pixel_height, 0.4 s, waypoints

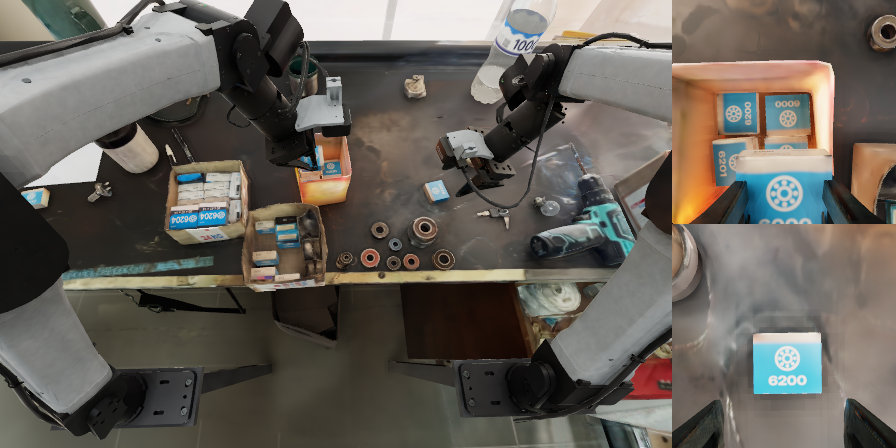R 246 492 320, -41 91 -10, -26 -1 97, 62. L -36 422 319, 42 90 7, 12 2 -99, 37. Camera 548, 2 91 41, 100 -2 0

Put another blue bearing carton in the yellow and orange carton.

R444186034501499499499 L309161114498498501496
